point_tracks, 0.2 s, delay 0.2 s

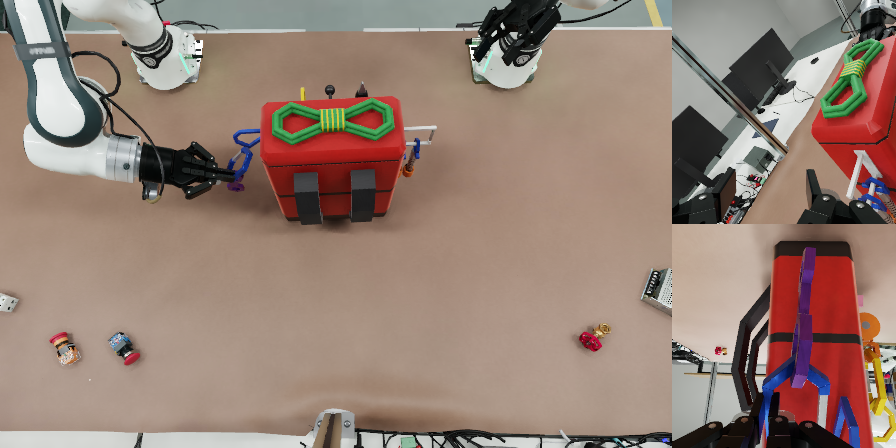R -232 -104 861, 91 11 40, -5 -93 37, 8. L 280 -298 713, -58 81 7, -47 -41 78, 62. Camera 1039, -2 -33 -94
0: (168.8, 166.6, 0.812)
1: (228.4, 181.8, 0.856)
2: (229.0, 170.1, 0.866)
10: (533.5, -0.1, 0.704)
11: (475.2, 55.4, 0.745)
12: (511.1, 59.1, 0.681)

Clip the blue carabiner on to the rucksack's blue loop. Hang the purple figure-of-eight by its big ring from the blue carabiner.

0: (169.3, 166.9, 0.815)
1: (228.9, 179.8, 0.859)
2: (229.4, 171.3, 0.865)
10: (532.5, 0.7, 0.704)
11: (474.0, 56.1, 0.746)
12: (509.8, 60.1, 0.681)
